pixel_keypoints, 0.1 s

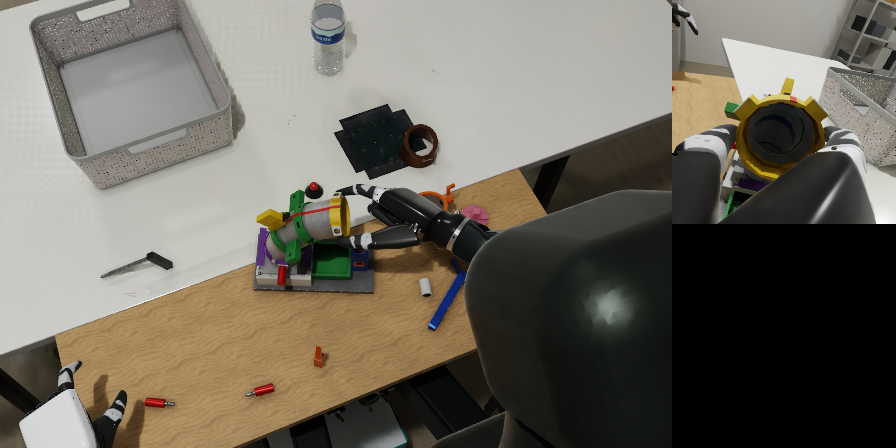R 5 -13 1069, -99 6 15, -3 -98 21, 62, tips -19 31 218, -12 107 212, -21 60 145, -42 70 137, -64 81 133. L -339 221 1012, 22 -56 80, -76 -62 -22, 65, tips 22 73 187, 15 155 183, 26 99 132, 45 106 120, 66 117 112. Camera 1107, 0 -48 -88

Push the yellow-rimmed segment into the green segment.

R580482502501508507501472498t500500500i500500500 L218833500237704499290759501t500500500i500500500
